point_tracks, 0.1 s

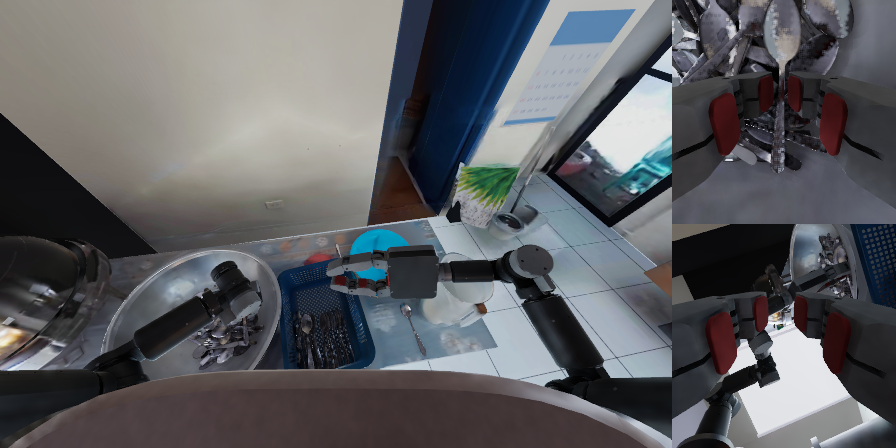R -12 139 613, -97 8 22, 18 85 49, 35. L -349 347 871, -21 57 80, 92 -16 36, 23. Base. Head 0 50. Camera 933, 0 -63 -77
0: (376.9, 274.3, 0.587)
1: (329.7, 268.1, 0.599)
2: (333.6, 283.2, 0.626)
10: (240.5, 306.3, 0.775)
11: (250.3, 313.4, 0.878)
12: (238.2, 316.9, 0.863)
base: (0.000, 0.000, 0.000)
head: (0.000, 0.878)

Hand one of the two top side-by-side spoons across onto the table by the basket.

0: (377.0, 274.3, 0.587)
1: (329.7, 268.1, 0.599)
2: (333.6, 283.3, 0.627)
10: (240.6, 306.2, 0.777)
11: (250.4, 313.3, 0.880)
12: (238.4, 316.7, 0.865)
